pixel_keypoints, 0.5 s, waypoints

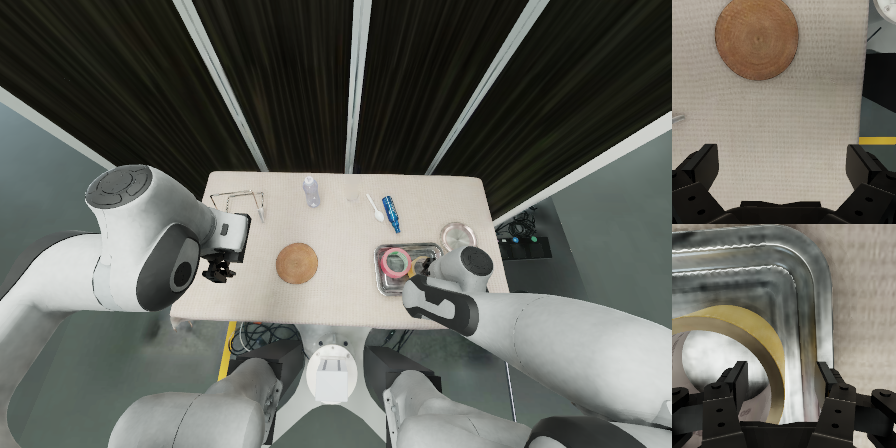R 306 202 806, 1 38 93, -4 93 -38, 46. L -248 76 572, 0 37 93, -5 93 -37, 85. Camera 864, 0 -38 -93

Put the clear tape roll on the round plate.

R602577503587570505589604499
